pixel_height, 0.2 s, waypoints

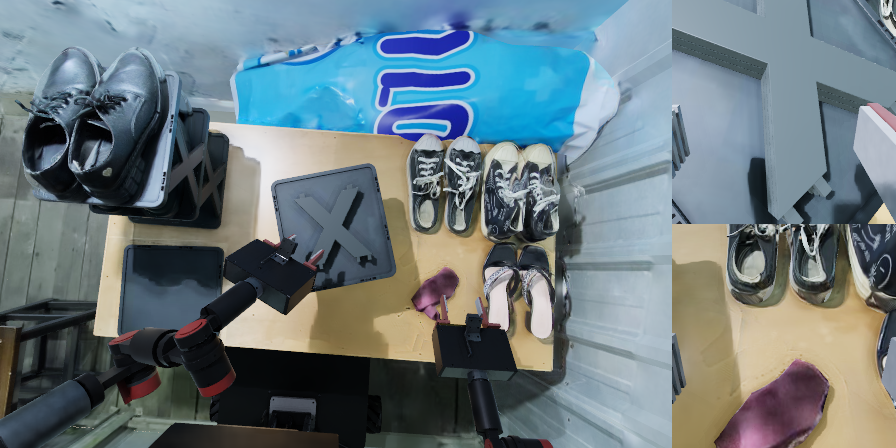R 275 844 -83, 5 63 78, 100 1 -7, 70. L -62 777 34, 48 76 45, 85 -26 -46, 62. Camera 1038, 0 99 11, 100 0 0

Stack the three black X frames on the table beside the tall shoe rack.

R461303194500500500500 L311247256500499507490
